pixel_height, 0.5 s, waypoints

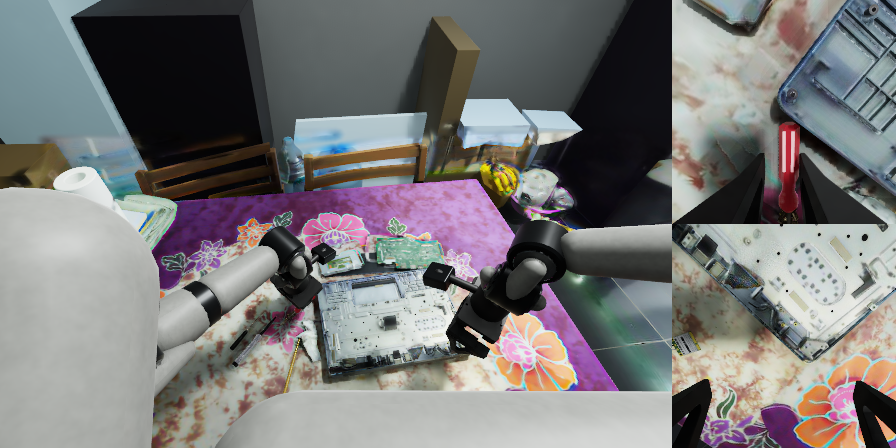R 236 566 283, -8 99 7, 59 0 81, 89. L -74 676 412, 14 98 16, 74 0 -68, 21. Base. Camera 695, 0 72 69, 100 0 0

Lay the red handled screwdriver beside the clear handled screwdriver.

R467328129 L305300017500500500479 B500500500
